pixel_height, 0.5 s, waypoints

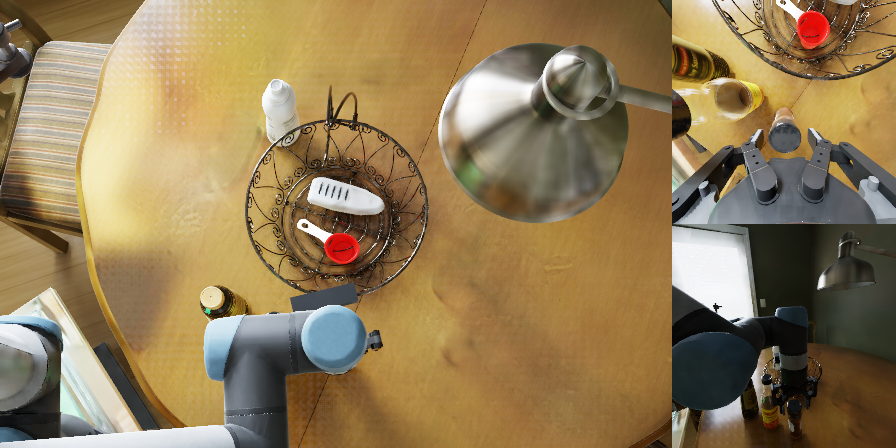R 4 1164 77, 0 100 0, 97 0 23, 67. Camera 1282, 0 97 24, 100 0 0

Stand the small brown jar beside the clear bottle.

R335353157500500500517
